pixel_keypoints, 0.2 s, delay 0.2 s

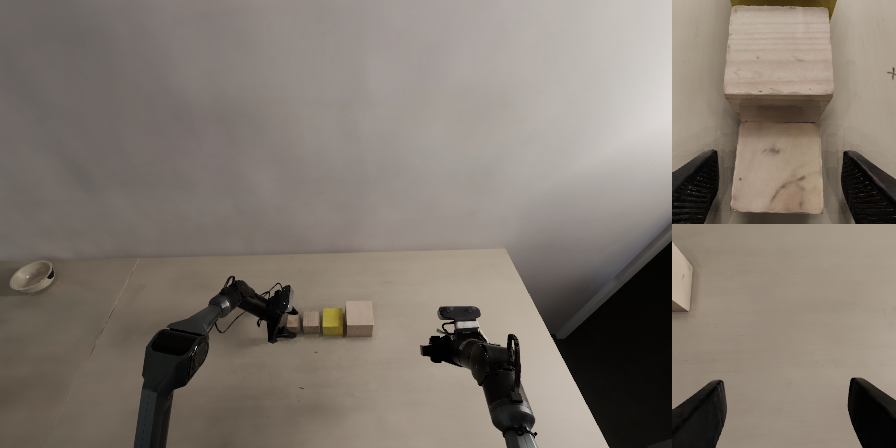R 263 281 749, 0 23 97, 100 -1 0, 72. L -135 309 999, 63 54 56, 2 71 -71, 71. Camera 950, -1 -70 -71

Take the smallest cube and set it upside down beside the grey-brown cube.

R633692500591680500633679500 L425619482454666478456622486
